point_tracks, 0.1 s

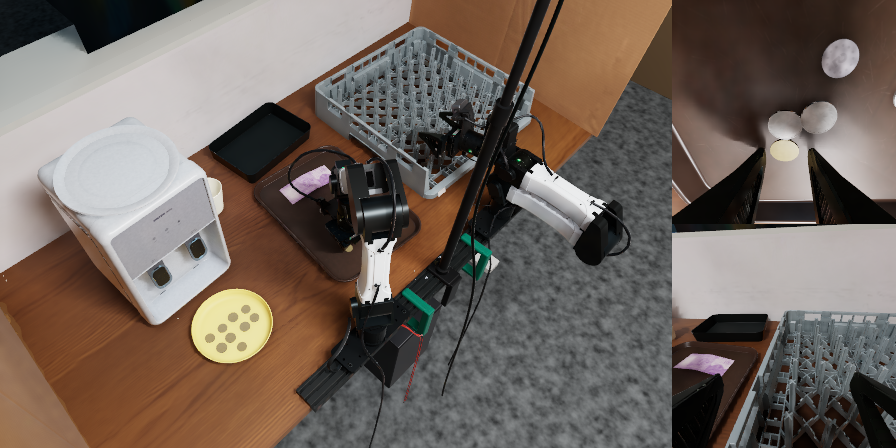R 253 -254 1371, -78 -46 44, 63 -61 48, 93. L 33 49 1349, 0 60 80, 81 -48 35, 32. Camera 1134, 1 -60 -80
0: (474.4, 144.1, 1.319)
1: (421.3, 137.7, 1.344)
2: (444.9, 114.9, 1.399)
10: (349.8, 214.7, 1.253)
11: (357.1, 238.4, 1.358)
12: (340.9, 248.3, 1.340)

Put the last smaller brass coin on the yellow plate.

0: (474.5, 144.2, 1.319)
1: (421.3, 137.7, 1.344)
2: (444.9, 114.9, 1.399)
10: (349.4, 217.1, 1.260)
11: (356.2, 242.2, 1.363)
12: (340.2, 251.6, 1.344)
